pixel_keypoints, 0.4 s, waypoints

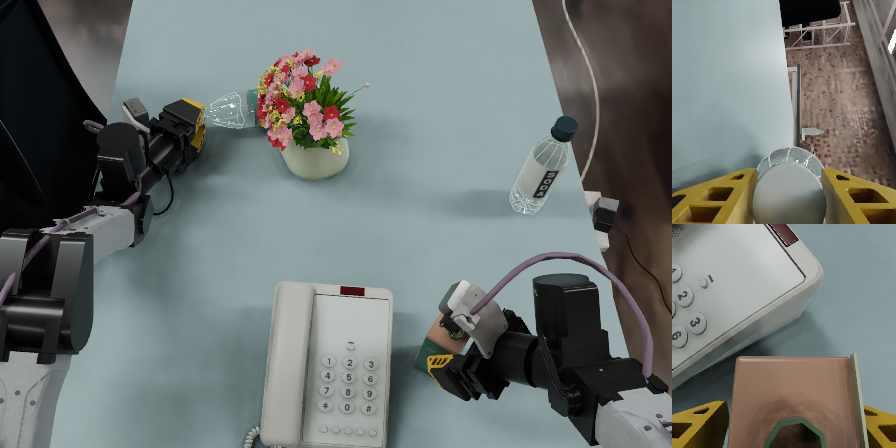R 145 153 804, -62 -1 78, 56 -70 44, 57. L -228 -179 1040, 48 -69 54, 13 -55 -82, 31. Camera 854, 4 -52 -86

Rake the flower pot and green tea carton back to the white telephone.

R727706440619729438654639454 L326449458383377468383388444
